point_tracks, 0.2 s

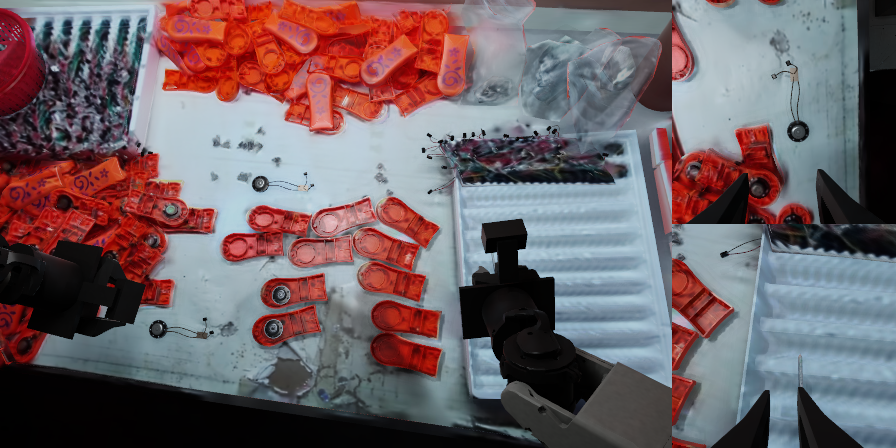R 193 62 715, 3 -38 93, 99 -12 -8, 17. L -266 99 703, 37 33 87, -22 94 -26, 42. Camera 782, -12 -29 -95
0: (515.1, 325.0, 0.604)
1: (475.4, 275.0, 0.716)
2: (505.0, 271.6, 0.713)
10: (40.5, 280.7, 0.598)
11: (112.3, 328.6, 0.695)
12: (128.4, 279.8, 0.711)

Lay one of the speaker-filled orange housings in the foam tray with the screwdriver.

0: (521.9, 332.7, 0.597)
1: (481.0, 271.5, 0.704)
2: (511.5, 268.0, 0.700)
10: (40.6, 280.7, 0.598)
11: (112.2, 328.8, 0.695)
12: (128.4, 279.6, 0.711)
